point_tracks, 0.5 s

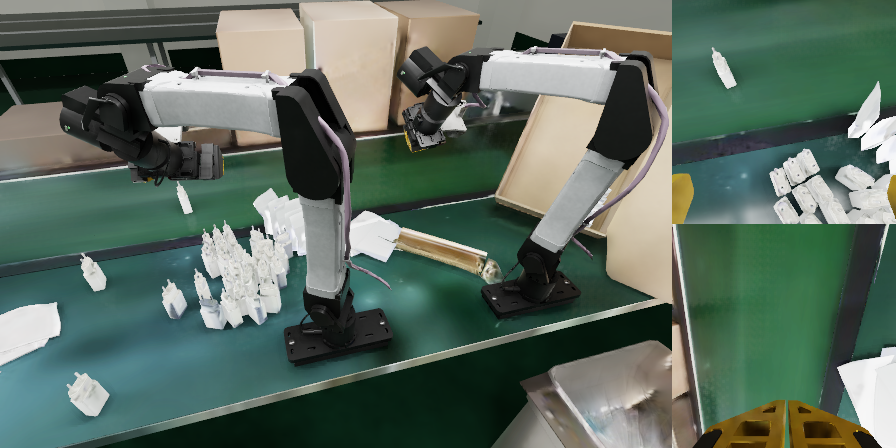R 182 -190 828, -12 27 95, 29 93 -23, 0. L -284 -104 665, -4 4 100, 100 -5 4, 94. Camera 613, 0 -76 -65
0: (432.6, 114.4, 0.713)
1: (411.6, 139.7, 0.830)
2: (414.5, 147.1, 0.826)
10: (155.8, 153.4, 0.545)
11: (216.2, 167.4, 0.667)
12: (155.0, 170.1, 0.662)

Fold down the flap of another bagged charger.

0: (400.3, 116.4, 0.708)
1: (378.1, 145.1, 0.819)
2: (382.2, 152.2, 0.815)
10: (156.0, 153.3, 0.545)
11: (216.3, 167.4, 0.667)
12: (155.1, 170.1, 0.662)
